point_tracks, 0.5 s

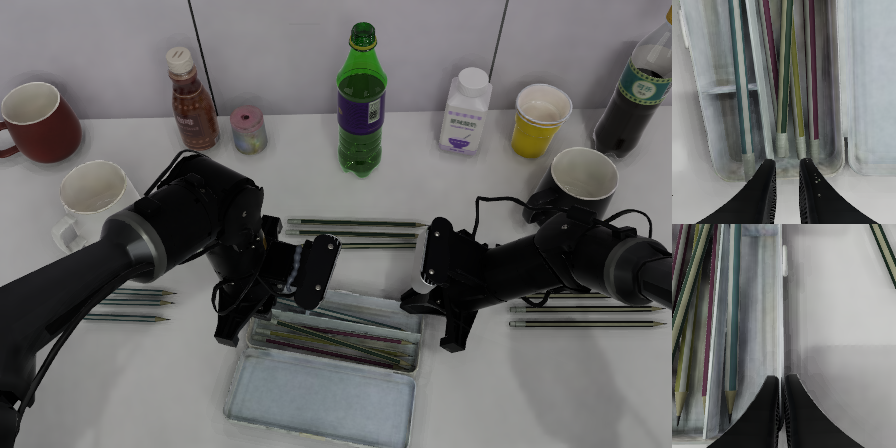R 91 94 754, -64 32 70, 19 -82 54, 2. L -81 93 713, 9 52 85, -28 83 -48, 11. Camera 713, -1 -55 -84
0: (493.7, 276.5, 0.670)
1: (411.0, 310.5, 0.748)
2: (413.4, 294.2, 0.760)
10: (240.8, 255.0, 0.611)
11: (259.5, 318.4, 0.706)
12: (268.7, 294.0, 0.720)

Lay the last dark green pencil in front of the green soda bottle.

0: (493.7, 276.7, 0.669)
1: (411.2, 309.9, 0.749)
2: (413.3, 295.1, 0.759)
10: (287.1, 259.3, 0.617)
11: (299.0, 326.2, 0.708)
12: (308.4, 303.0, 0.723)
